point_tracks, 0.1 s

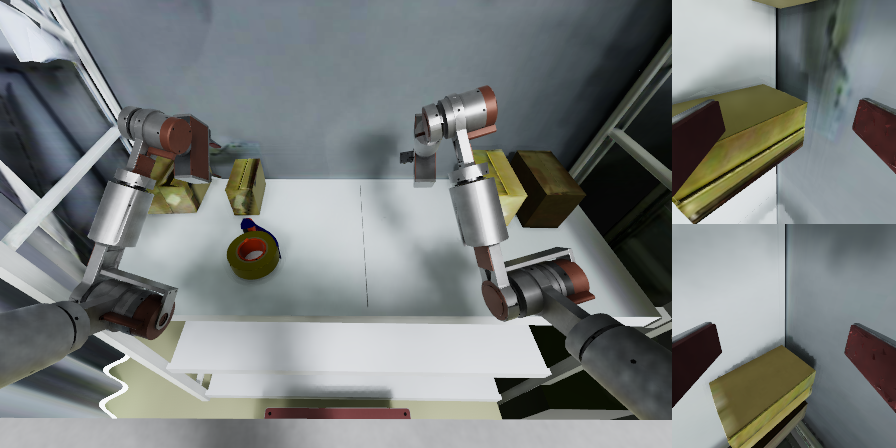R 230 -162 789, 22 4 97, 2 -100 3, 84. L -348 -181 842, 10 2 100, -3 -100 3, 84. Base. Head 0 48. Camera 660, 0 -67 -75
0: (424.2, 151.9, 0.672)
1: (420.8, 183.3, 0.787)
2: (421.1, 145.3, 0.791)
10: (191.4, 150.2, 0.723)
11: (215.5, 143.9, 0.844)
12: (216.3, 179.4, 0.841)
base: (0.000, 0.000, 0.000)
head: (0.000, 0.837)

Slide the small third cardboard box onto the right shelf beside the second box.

0: (424.2, 151.9, 0.672)
1: (420.9, 183.3, 0.787)
2: (421.1, 145.2, 0.791)
10: (192.9, 155.7, 0.737)
11: (216.4, 148.3, 0.857)
12: (218.2, 183.4, 0.855)
